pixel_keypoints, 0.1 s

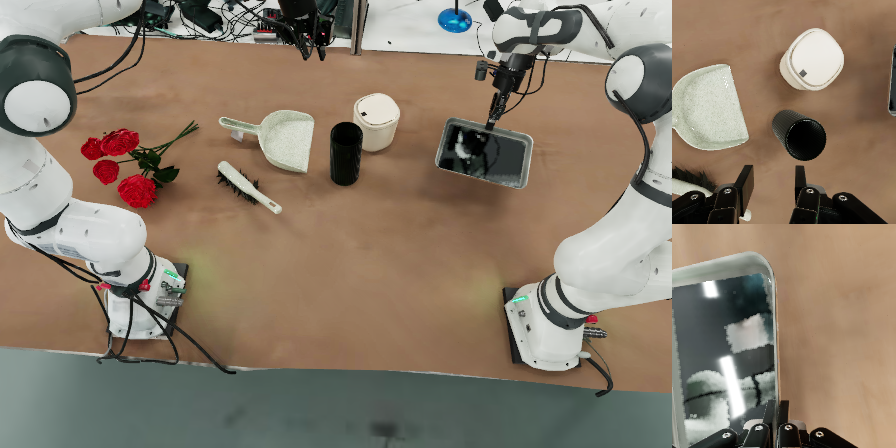R 471 -301 1164, -14 79 60, 29 -55 78, 6. L -52 -397 887, 23 45 87, 93 18 -33, 35. Camera 1030, 1 -45 -89

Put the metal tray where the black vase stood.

R664282465644344469645341464 L446160495477232492458236491
